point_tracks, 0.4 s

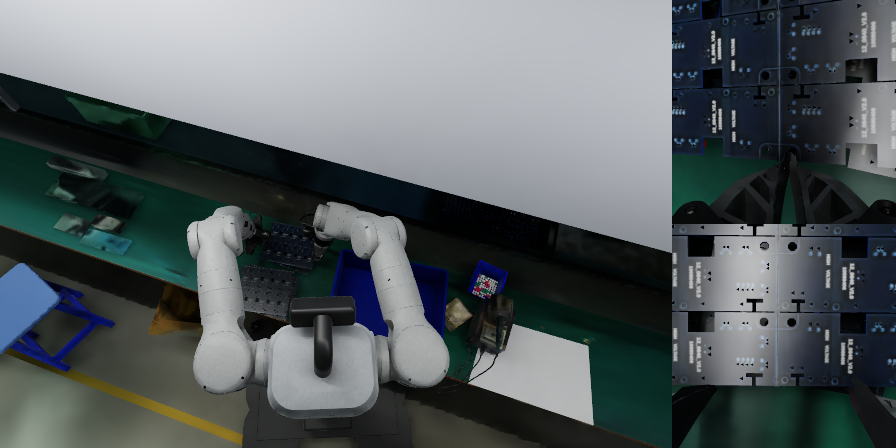R -69 96 1419, -19 44 88, 21 -85 48, 82. L -274 63 1437, 24 26 94, -20 96 -21, 5. Camera 1321, 1 -48 -88
0: (323.0, 236.2, 1.314)
1: (314.9, 261.1, 1.395)
2: (321.0, 237.5, 1.443)
10: (251.6, 232.9, 1.324)
11: (264.9, 243.2, 1.434)
12: (266.4, 237.0, 1.439)

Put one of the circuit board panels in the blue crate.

0: (319.7, 233.7, 1.301)
1: (310.4, 258.7, 1.381)
2: (316.6, 234.9, 1.430)
10: (253.8, 231.3, 1.316)
11: (267.7, 241.8, 1.424)
12: (269.2, 236.0, 1.429)
